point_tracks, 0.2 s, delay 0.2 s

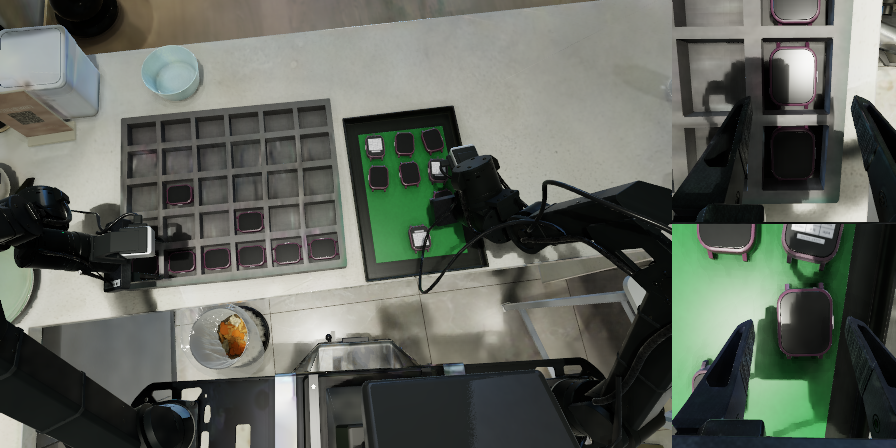R 220 -49 782, -11 -25 96, 98 -21 5, 56. L -317 63 716, 50 16 85, 12 96 -25, 59. Camera 799, 0 -25 -97
0: (476.8, 212.4, 0.667)
1: (430.7, 202.7, 0.780)
2: (468.1, 194.6, 0.784)
10: (88.2, 252.9, 0.614)
11: (157.5, 281.9, 0.706)
12: (157.2, 238.2, 0.726)

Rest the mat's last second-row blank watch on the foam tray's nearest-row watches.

0: (472.8, 214.4, 0.691)
1: (428.5, 204.6, 0.805)
2: (465.0, 196.7, 0.809)
10: (88.3, 252.9, 0.614)
11: (157.6, 282.4, 0.706)
12: (157.3, 237.9, 0.726)
